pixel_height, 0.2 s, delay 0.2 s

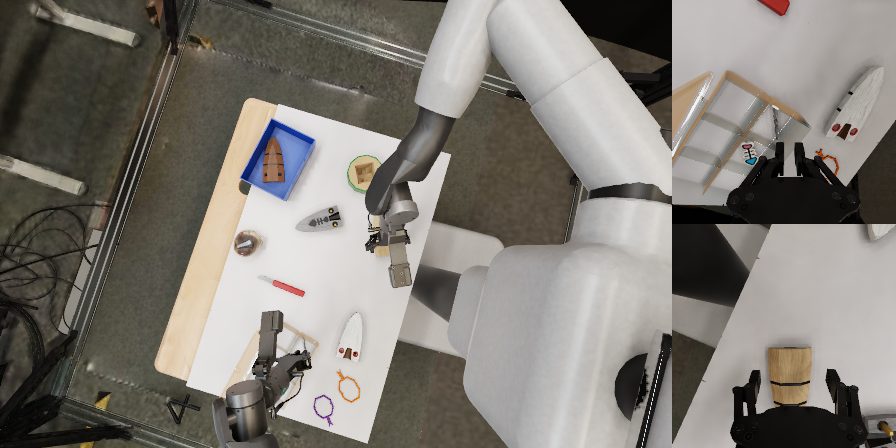R 123 846 -6, 6 94 -34, -99 0 -17, 72. L -91 828 -269, 25 97 4, 96 -25 12, 12. Camera 927, -1 100 6, 100 1 0

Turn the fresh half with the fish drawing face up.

R387247073500501500501 L302354098500500500499
